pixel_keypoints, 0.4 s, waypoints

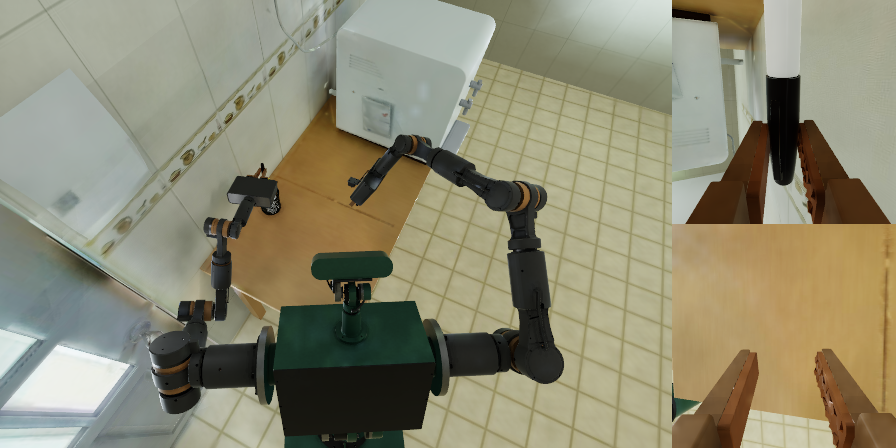R 62 -78 1147, -43 50 76, 44 -62 65, 25. L -258 -183 1209, 14 -73 67, -99 -12 7, 12. Camera 1204, 1 -49 -87

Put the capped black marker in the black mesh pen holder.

R537435502515474499521460505 L421481569428447565433448566
